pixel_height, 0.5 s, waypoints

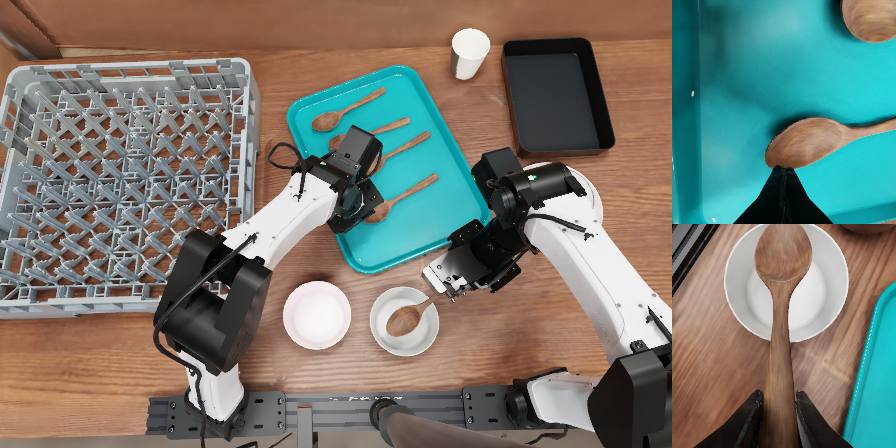R 167 756 172, -33 92 -23, -58 0 82, 15. L 20 836 323, 26 95 18, 81 -31 49, 0. Camera 891, -3 94 34, 100 3 0

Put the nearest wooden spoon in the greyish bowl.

R455285120498501499485 L361211055
